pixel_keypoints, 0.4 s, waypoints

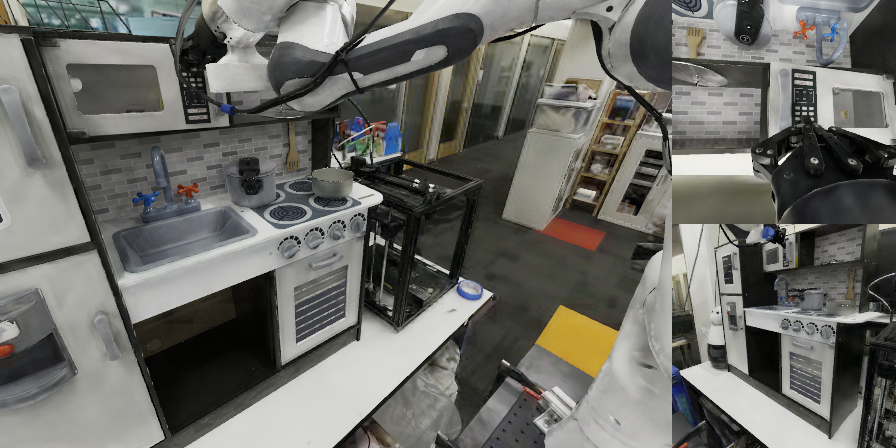R -261 -286 609, -65 8 76, -71 29 -64, 0. Camera 356, 3 -89 -46

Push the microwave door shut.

R375216518356264512346264512
